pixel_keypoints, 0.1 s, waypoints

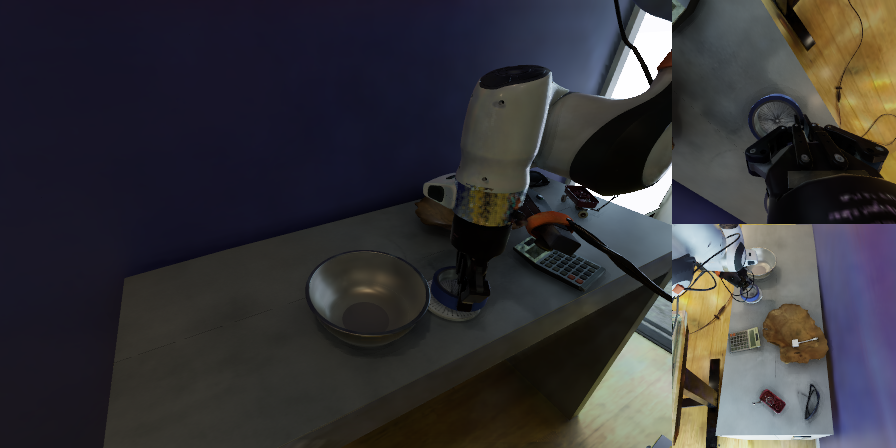R 211 127 537, 4 85 52, -18 52 -84, 11. Camera 436, -2 -85 -53

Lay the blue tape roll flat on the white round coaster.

R632536514618617506619630524
